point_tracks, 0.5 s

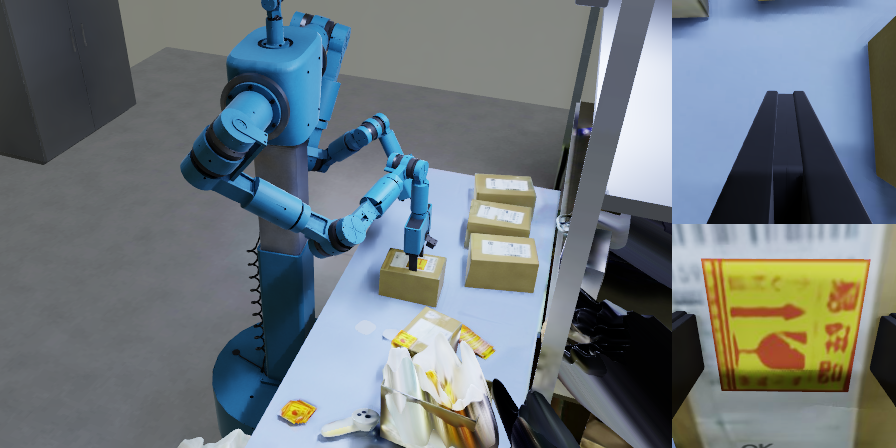R 233 104 2001, 2 83 56, -34 53 -77, 64. L 258 -47 2110, 43 84 33, -33 48 -81, 0. Base. Camera 1330, 0 -83 -56
0: (418.1, 225.5, 1.934)
1: (419.9, 251.5, 2.033)
2: (412.6, 268.1, 1.968)
10: (404.4, 174.8, 2.070)
11: (419.3, 210.1, 2.101)
12: (420.8, 207.1, 2.118)
base: (0.000, 0.000, 0.000)

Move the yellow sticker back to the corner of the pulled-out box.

0: (419.4, 226.4, 1.934)
1: (420.6, 252.6, 2.034)
2: (413.6, 269.0, 1.968)
base: (0.000, 0.000, -0.001)
